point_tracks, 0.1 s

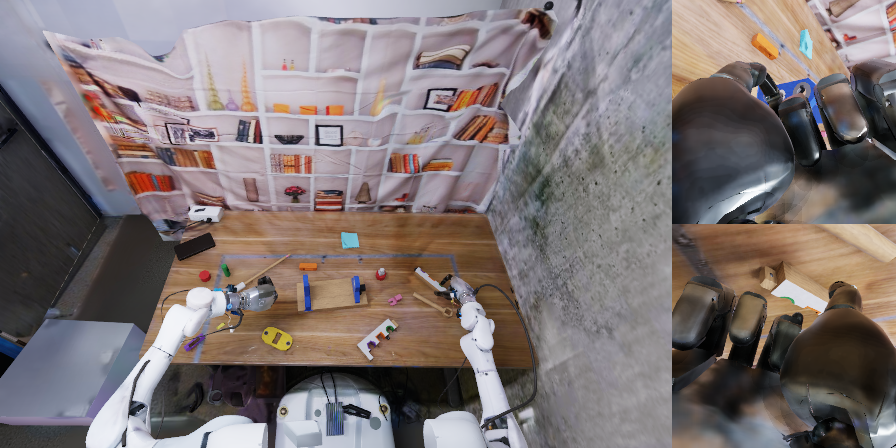R 421 262 1368, -58 7 81, -65 56 -51, 41, tips 41 -141 240, 43 -192 239, 36 -146 143, 59 -145 137, 72 -151 119. L -253 231 1219, -7 -31 95, 100 -4 6, 0, tips -34 172 214, -38 179 217, -21 159 126, 2 160 127, 18 171 111. Camera 1289, 2 -62 -78
0: (466.2, 291.2, 1.271)
1: (443.5, 283.7, 1.384)
2: (436.0, 293.6, 1.353)
3: (0.041, -0.141, 0.240)
4: (0.043, -0.192, 0.239)
5: (0.036, -0.146, 0.143)
6: (0.059, -0.145, 0.137)
7: (0.072, -0.151, 0.119)
10: (261.2, 305.9, 1.106)
11: (268.7, 287.8, 1.220)
12: (263.1, 288.1, 1.219)
13: (-0.034, 0.172, 0.214)
14: (-0.038, 0.179, 0.217)
15: (-0.021, 0.159, 0.126)
16: (0.002, 0.160, 0.127)
17: (0.018, 0.171, 0.111)

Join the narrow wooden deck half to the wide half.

0: (468.8, 292.3, 1.270)
1: (447.1, 284.1, 1.386)
2: (438.8, 294.1, 1.355)
3: (0.041, -0.142, 0.240)
4: (0.043, -0.191, 0.239)
10: (261.2, 305.8, 1.106)
11: (268.7, 287.7, 1.220)
12: (263.1, 288.0, 1.219)
14: (-0.038, 0.179, 0.216)
